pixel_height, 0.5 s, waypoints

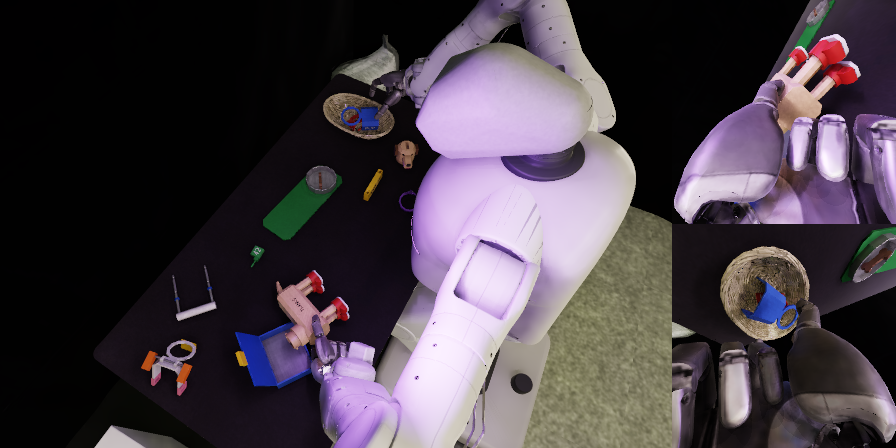R 138 939 983, -31 95 -3, 10 0 -100, 82, tips -61 -47 201, -60 -146 201, -25 -77 96, -5 -81 91, 14 -87 80. L -34 949 286, -15 16 98, 7 99 -15, 54, tips -48 64 200, -49 131 199, -22 72 103, -2 75 100, 16 82 87. Camera 1045, 0 86 51, 100 0 0

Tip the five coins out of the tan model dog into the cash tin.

R379106106500500500503t500500500i500501500m500500500 L313321104531479468485i500499500
